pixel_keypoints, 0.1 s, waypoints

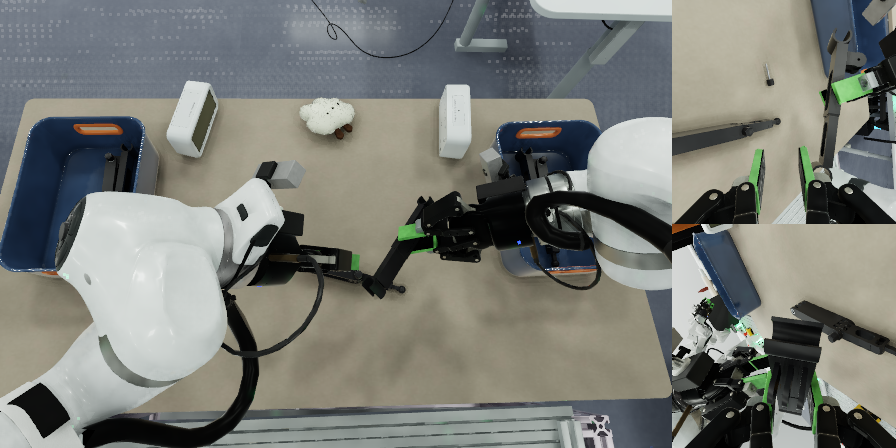R 112 24 600, -89 20 42, 45 62 65, 31. L 9 56 589, 68 13 72, 73 -3 -69, 34. Camera 717, 3 -33 -94

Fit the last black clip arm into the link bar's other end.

R639494539558513552562524518 L444557509527559489499551501
